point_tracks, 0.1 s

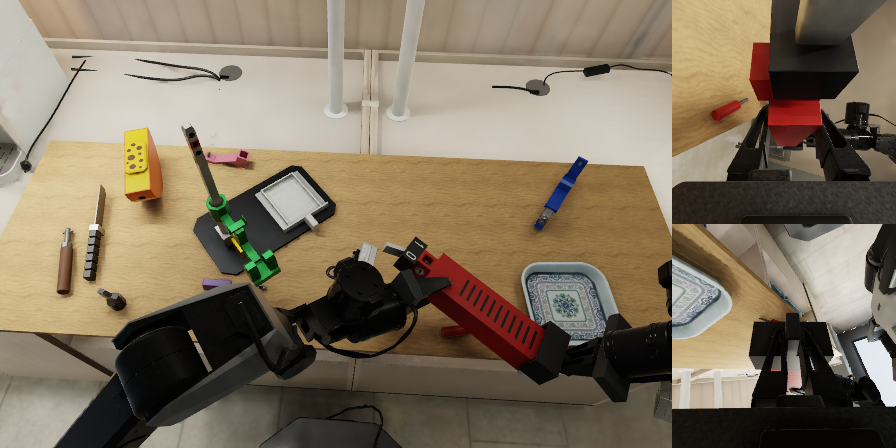R 324 196 634, -47 38 80, -56 57 -60, 11. L 152 98 668, 87 -16 47, 30 -57 -76, 38. Camera 774, 0 -53 -85
0: (652.4, 349.3, 0.539)
1: (567.4, 354.5, 0.644)
2: (562.0, 371.1, 0.625)
10: (370.7, 309.9, 0.611)
11: (447.3, 280.5, 0.646)
12: (428.8, 298.4, 0.690)

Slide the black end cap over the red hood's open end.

0: (654.7, 349.1, 0.538)
1: (568.2, 357.3, 0.639)
2: (564.8, 368.0, 0.627)
10: (371.1, 309.9, 0.610)
11: (446.3, 281.4, 0.647)
12: (431.6, 296.1, 0.683)
